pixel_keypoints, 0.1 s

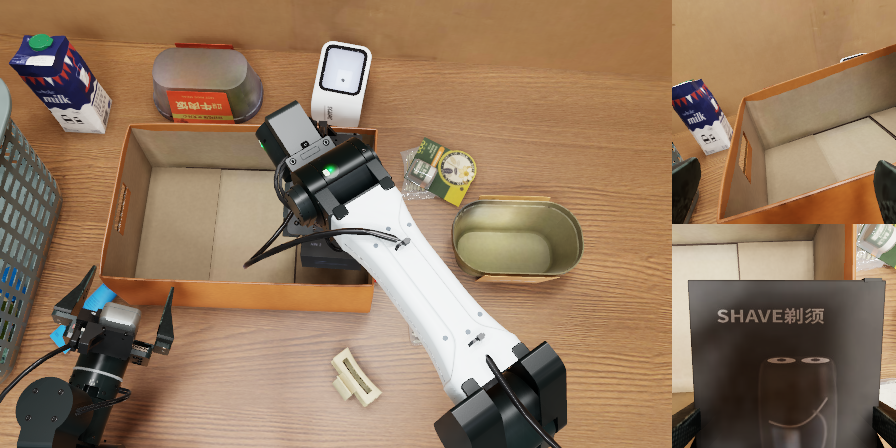R -2 -11 772, 3 8 100, 100 5 -4, 73. L -263 80 755, 19 -88 44, 93 30 19, 94. Camera 923, 0 -36 -93

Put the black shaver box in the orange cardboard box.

R474464526451470523515479521 L264730500
